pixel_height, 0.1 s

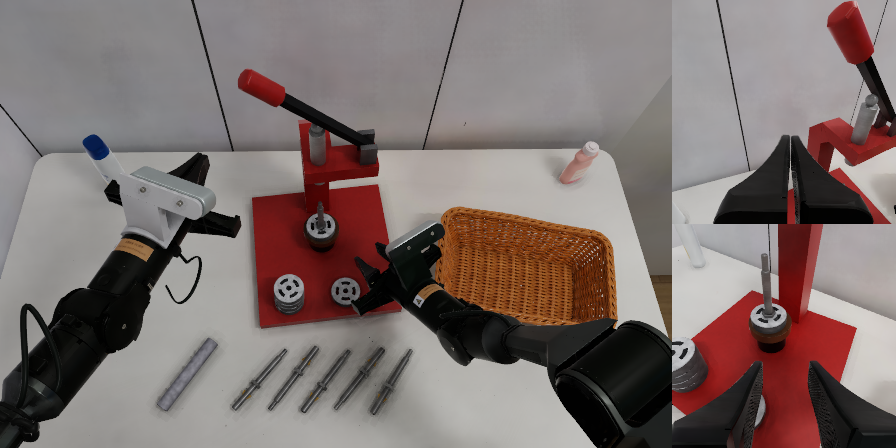R 60 806 367, -53 45 72, 80 0 60, 35. L -167 556 378, 31 13 94, 95 0 -31, 0. Camera 927, 0 88 47, 100 0 0

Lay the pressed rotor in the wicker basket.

R368255121502502501499 L200167368498501501513
